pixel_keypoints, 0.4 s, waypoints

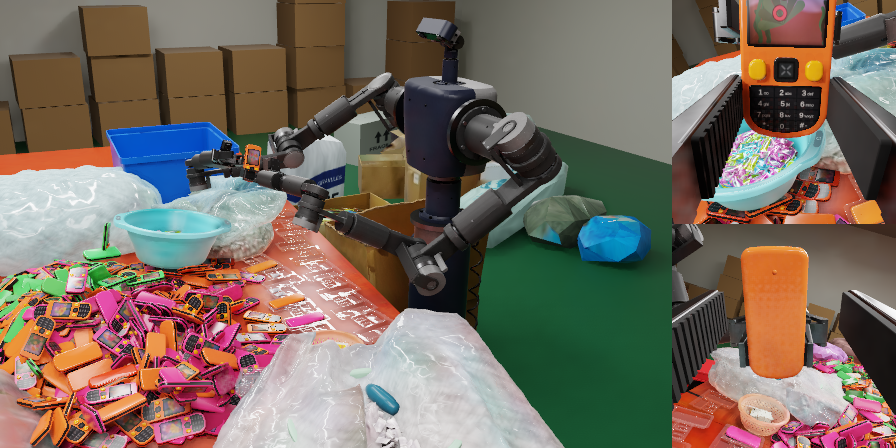R -261 -187 1905, 58 3 -81, -81 -12 -58, 60. L -230 -135 1861, -56 -18 81, 81 12 58, 43. Camera 875, 0 -94 -34

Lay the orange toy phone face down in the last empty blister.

R388403500421404501394397499 L430437511418430508401427512
